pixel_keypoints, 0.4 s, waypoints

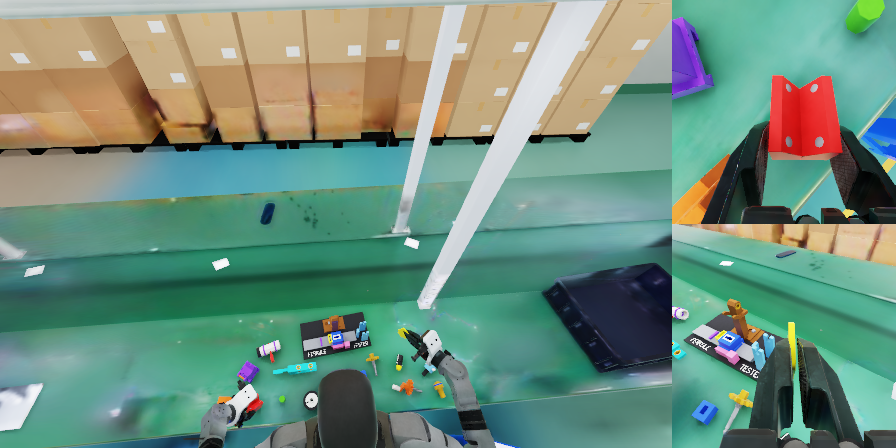R 230 355 885, -61 -39 68, 77 -48 42, 4. L -285 616 923, 33 38 87, 68 54 -49, 38. Camera 1129, -1 -66 -75

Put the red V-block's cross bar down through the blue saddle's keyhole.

R602703500569664502572660498 L415762501442730516438725493
